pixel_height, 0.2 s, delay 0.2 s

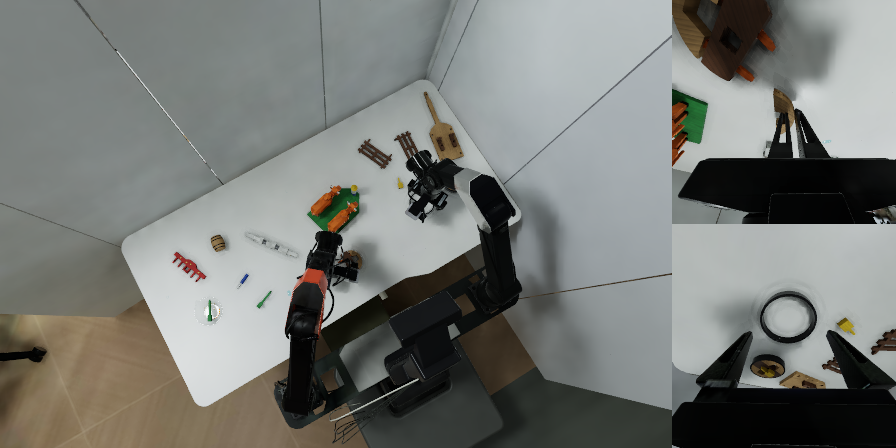R 280 1415 403, 0 100 0, -82 0 57, 94. L -38 1433 168, 0 100 0, -19 0 -98, 8. Camera 1462, 0 98 22, 100 0 0

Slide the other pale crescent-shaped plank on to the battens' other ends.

R424199047500500500501 L328273026500536500492
